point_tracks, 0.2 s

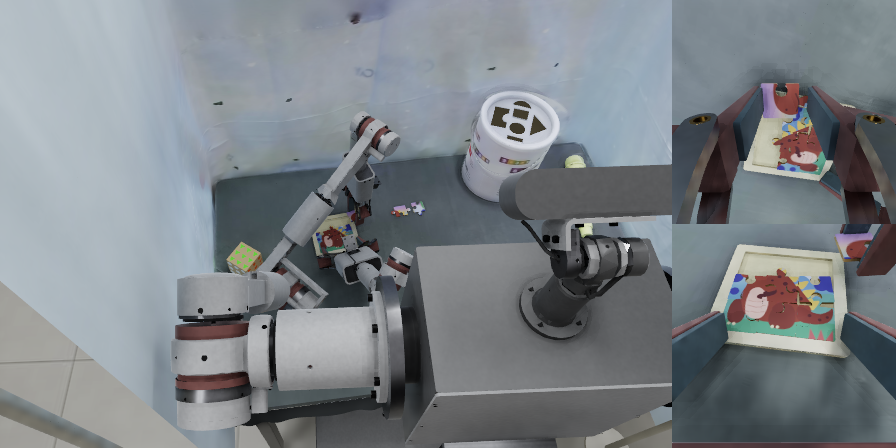R 11 52 1266, -25 -23 94, 94 -28 18, 78. L 48 -25 1277, 0 53 85, 41 77 -49, 35. Camera 1112, 0 -53 -85
0: (354.4, 260.2, 1.153)
1: (321.3, 251.4, 1.257)
2: (359.6, 239.7, 1.275)
10: (357.4, 184.4, 1.176)
11: (360.7, 222.6, 1.264)
12: (350.9, 205.3, 1.291)

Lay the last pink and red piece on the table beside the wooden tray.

0: (355.3, 261.4, 1.156)
1: (322.5, 252.7, 1.261)
2: (360.7, 241.4, 1.278)
10: (361.8, 183.2, 1.177)
11: (364.3, 220.8, 1.266)
12: (355.5, 204.6, 1.291)
